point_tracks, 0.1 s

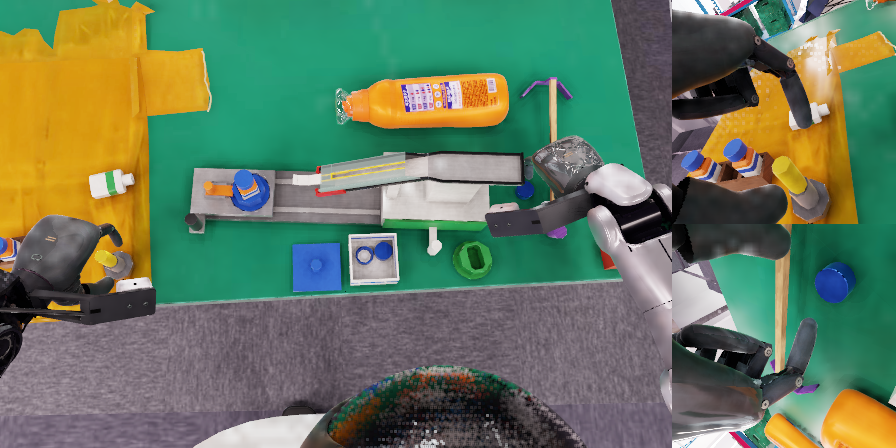R 332 -58 979, 4 20 98, -37 -91 20, 46, tips 26 116 128, 35 133 154, 23 95 76, -2 102 77, -25 106 74. L -327 53 866, 16 18 97, -15 98 -16, 45, tips 48 -119 121, 49 -137 149, 20 -97 66, 0 -104 68, -17 -108 66. Camera 985, 0 -24 -97
0: (561.9, 167.6, 0.861)
1: (546.2, 206.7, 0.972)
2: (528.7, 171.0, 0.985)
3: (0.026, 0.116, 0.128)
4: (0.035, 0.133, 0.154)
5: (0.023, 0.095, 0.076)
6: (-0.002, 0.102, 0.077)
7: (-0.025, 0.106, 0.074)
10: (61.7, 248.7, 0.749)
11: (106.9, 282.4, 0.860)
12: (116.3, 238.1, 0.871)
13: (0.048, -0.119, 0.121)
14: (0.049, -0.137, 0.149)
15: (0.020, -0.097, 0.066)
16: (0.000, -0.104, 0.068)
17: (-0.017, -0.108, 0.066)

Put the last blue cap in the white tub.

0: (560.5, 167.0, 0.862)
1: (545.6, 207.6, 0.972)
2: (526.7, 169.1, 0.986)
4: (0.035, 0.132, 0.154)
10: (61.7, 248.7, 0.749)
11: (106.5, 283.9, 0.860)
12: (116.5, 236.7, 0.871)
14: (0.048, -0.137, 0.149)
